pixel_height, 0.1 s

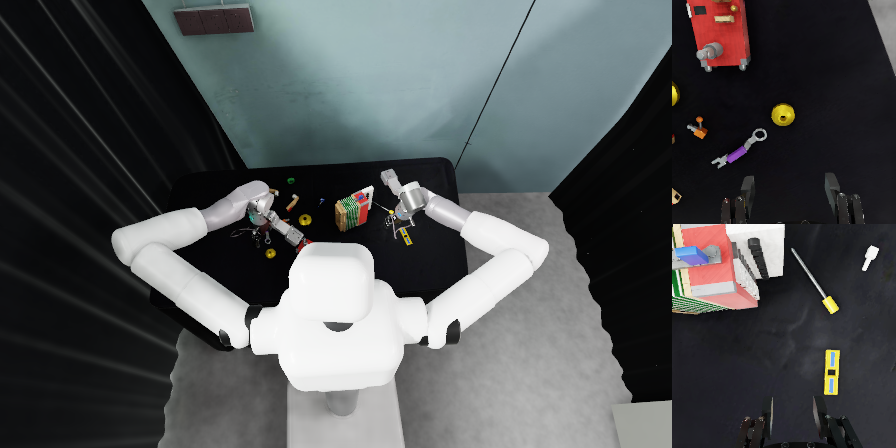R 204 1129 625, -7 97 22, 92 -2 38, 38. L -250 1116 566, -11 99 5, -45 0 -89, 69. Camera 1278, 0 88 48, 100 0 0

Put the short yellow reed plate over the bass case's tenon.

R395223145490502497499 L272237158501500503501
